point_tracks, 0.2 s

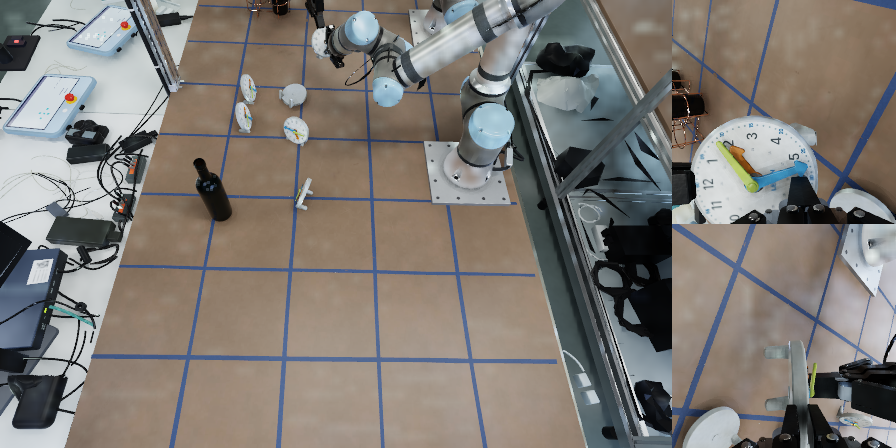R -51 -648 1237, 27 91 32, 32 23 -92, 10. L -26 -564 1245, -31 -22 92, 27 91 31, 0. Camera 1008, 4 -48 -88
0: (309.7, -16.6, 1.198)
1: (319.2, 25.6, 1.250)
2: (321.7, 23.3, 1.223)
10: (340.1, 43.6, 1.134)
11: (329.0, 54.8, 1.248)
12: (327.3, 48.3, 1.242)

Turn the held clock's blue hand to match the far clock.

0: (309.7, -16.5, 1.198)
1: (319.6, 25.3, 1.246)
2: (321.3, 23.7, 1.227)
10: (341.4, 43.2, 1.134)
11: (330.2, 54.4, 1.248)
12: (328.5, 48.0, 1.242)
